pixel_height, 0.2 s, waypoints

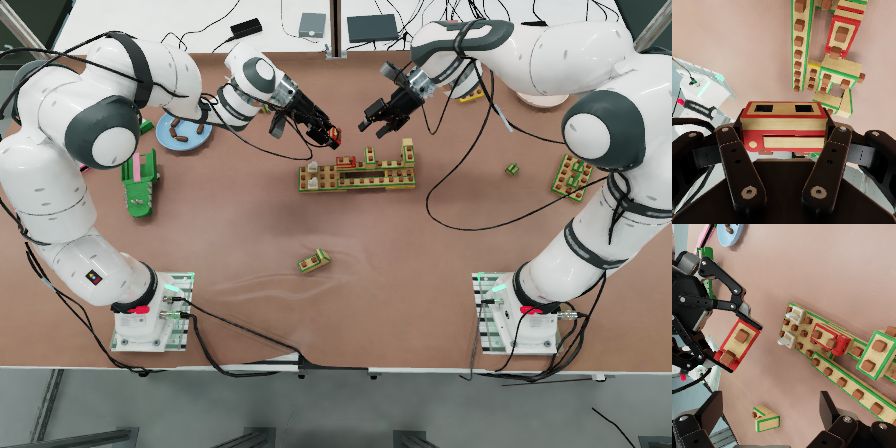R 75 867 684, -69 68 -25, 61 74 29, 88. L -20 889 680, 70 66 -28, 2 38 93, 64. Camera 1087, -2 91 42, 100 2 0

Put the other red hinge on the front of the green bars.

R357128232468530490501 L336140198500501501460
